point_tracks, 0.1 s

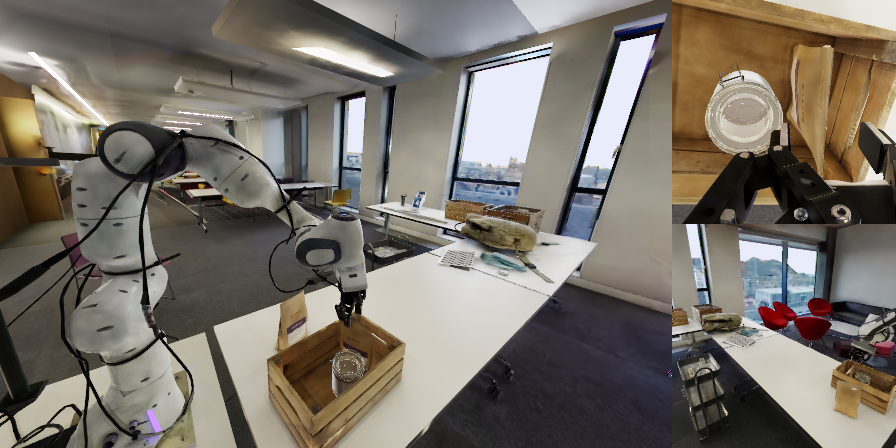R 54 290 752, 9 91 39, 59 -37 72, 57. Camera 684, 3 -96 -26
0: (350.8, 286.3, 0.705)
1: (346.6, 326.2, 0.725)
2: (360.0, 310.1, 0.779)

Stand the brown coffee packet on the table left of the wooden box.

0: (351.0, 296.4, 0.720)
1: (348.9, 332.2, 0.750)
2: (358.4, 320.5, 0.789)
